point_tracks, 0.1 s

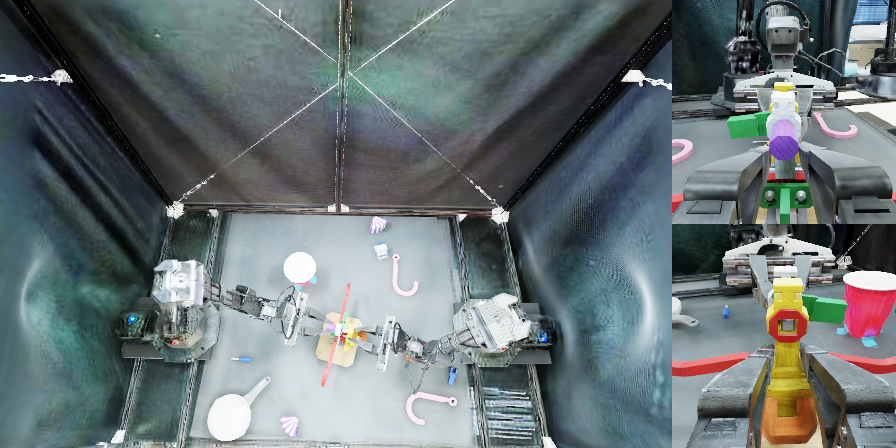R 48 320 1092, -97 -21 14, 25 -86 44, 18. L -20 297 1085, 97 23 -8, -24 87 -43, 19. Camera 1240, 1 -44 -90
0: (393.7, 345.4, 1.075)
1: (351.1, 341.3, 1.084)
2: (354.1, 328.4, 1.100)
10: (289.0, 317.1, 1.095)
11: (327.4, 334.3, 1.076)
12: (330.8, 320.8, 1.093)

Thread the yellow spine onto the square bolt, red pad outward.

0: (390.6, 345.0, 1.078)
1: (348.9, 337.2, 1.091)
2: (350.6, 330.4, 1.100)
10: (289.5, 316.4, 1.096)
11: (328.6, 331.0, 1.080)
12: (330.9, 321.9, 1.092)
